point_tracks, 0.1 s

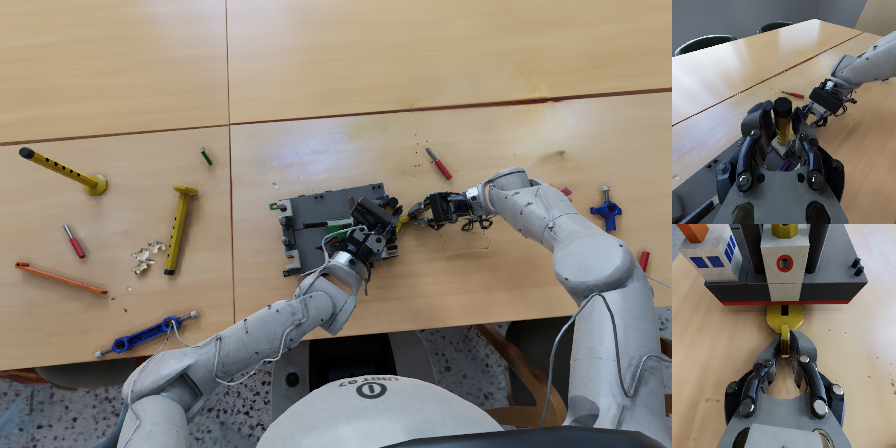R 196 -16 908, -88 24 40, -17 -97 20, 10. L 114 -37 729, 55 -75 37, 83 55 -13, 23. Camera 909, 0 -21 -98
0: (458.2, 205.9, 0.860)
1: (412.2, 223.4, 0.905)
2: (409.8, 212.2, 0.911)
10: (360.1, 250.7, 0.685)
11: (399.1, 211.8, 0.726)
12: (381.7, 200.7, 0.732)

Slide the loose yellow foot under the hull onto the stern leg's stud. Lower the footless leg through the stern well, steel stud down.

0: (455.2, 205.9, 0.859)
1: (408.9, 221.4, 0.905)
2: (407.3, 214.0, 0.909)
10: (360.1, 250.7, 0.685)
11: (394.4, 208.8, 0.728)
12: (386.4, 203.7, 0.730)
